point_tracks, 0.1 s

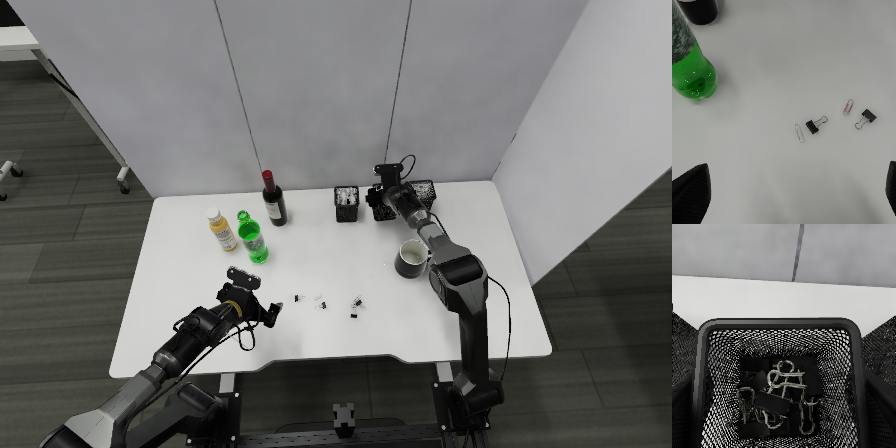R 153 -88 1123, -5 -11 99, 99 -10 4, 76. L -185 182 903, 28 -5 96, 90 36 -24, 99. Camera 1040, -2 -53 -85
0: (394.3, 196.3, 1.003)
1: (370.6, 196.6, 1.121)
2: (401.7, 193.5, 1.124)
10: (233.7, 312.0, 0.788)
11: (281.4, 308.2, 0.889)
12: (240.1, 288.5, 0.918)

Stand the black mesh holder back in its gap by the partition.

0: (393.4, 190.1, 1.025)
1: (375.6, 191.0, 1.144)
2: (396.4, 189.1, 1.146)
10: (233.7, 312.0, 0.788)
11: (281.5, 308.1, 0.888)
12: (240.0, 288.4, 0.917)
